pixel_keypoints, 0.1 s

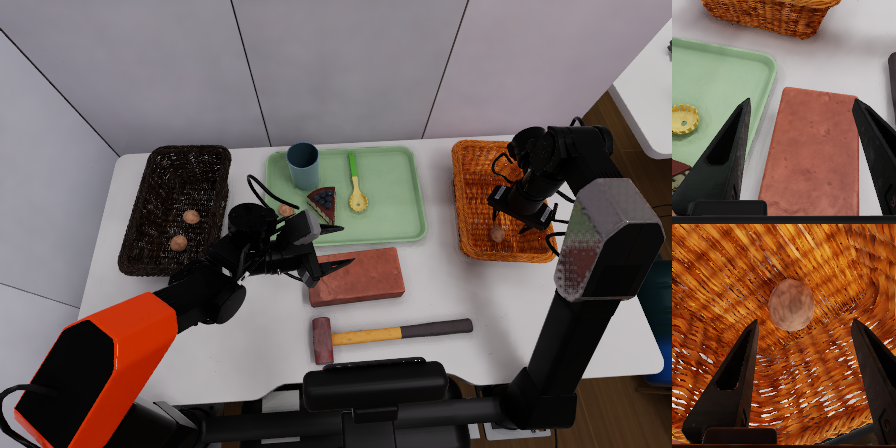R 365 4 759, 9 48 87, 79 50 -35, 53. L 10 41 640, 91 -13 39, 30 87 -40, 59. Camera 766, 0 -42 -91

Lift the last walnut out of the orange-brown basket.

R688459512651491512685519510 L441551500512566498499503502
